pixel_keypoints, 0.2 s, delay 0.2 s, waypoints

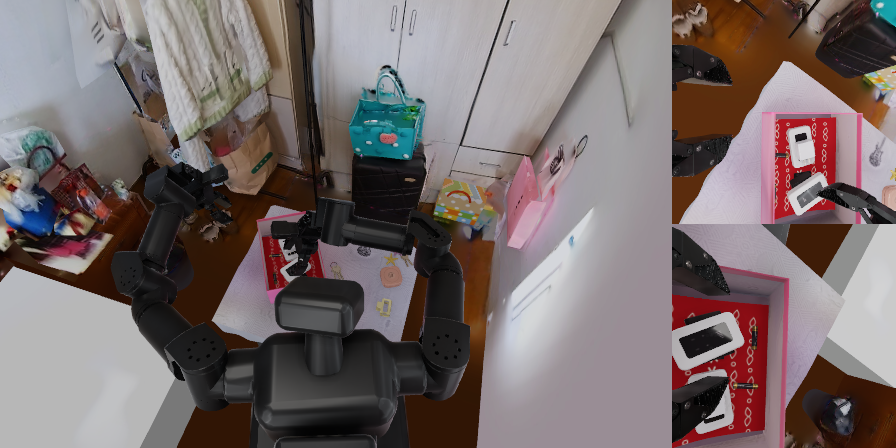R -156 128 1332, -46 57 68, -24 -82 52, 63. L -358 -35 1363, 41 40 82, 22 83 -52, 25. Camera 1304, 1 -54 -84

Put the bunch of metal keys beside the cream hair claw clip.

R485520492473569492467533496 L370460500394495498393474502
